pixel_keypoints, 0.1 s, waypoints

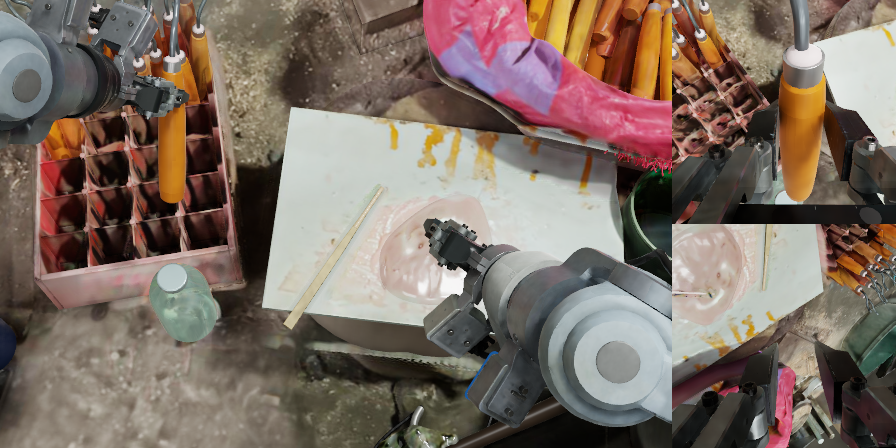R 104 7 837, -28 -28 92, -80 -46 -39, 25. L -182 -146 934, 32 -8 94, 90 34 -27, 27. Camera 1203, 0 -44 -90

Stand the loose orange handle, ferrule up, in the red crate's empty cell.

R657571497621527498583493496 L257331600302293592273290579
